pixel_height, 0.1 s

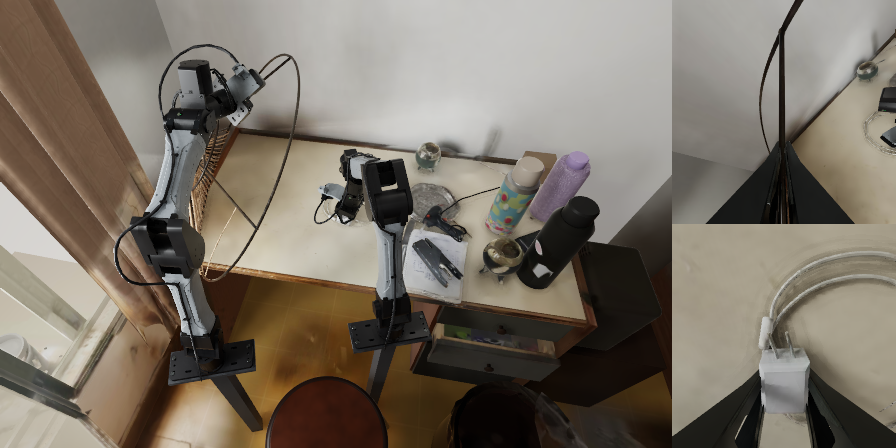R 35 955 801, -16 98 6, 41 2 91, 37. L -210 533 848, 43 26 86, 62 61 -50, 6. Camera 969, 0 78 63, 100 0 0

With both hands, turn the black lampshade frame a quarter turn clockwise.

R346217015500500499519 L250092434500501500494
